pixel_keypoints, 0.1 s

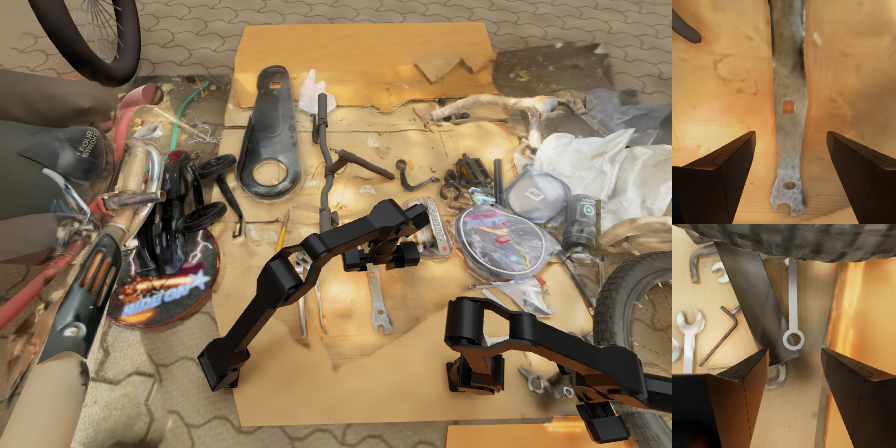R 516 356 755, 30 46 83, 15 84 -52, 40. L 106 117 921, -4 53 85, 99 -7 9, 54. Camera 896, 2 -53 -85

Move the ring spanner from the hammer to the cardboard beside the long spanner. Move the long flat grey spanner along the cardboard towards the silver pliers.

R754741525731728519744768524 L545535530551565527526567528
